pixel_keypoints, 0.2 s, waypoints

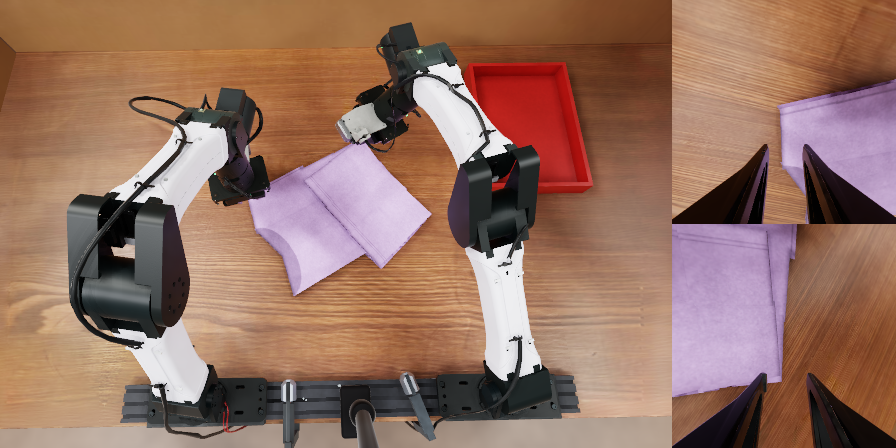R 48 -186 839, -49 25 84, -53 -85 -5, 31. L -172 -52 801, 0 32 95, 96 -25 9, 30. Camera 791, 0 -31 -95

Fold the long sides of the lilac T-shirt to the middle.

R556330522527386518516360519 L400428519428461517400472515
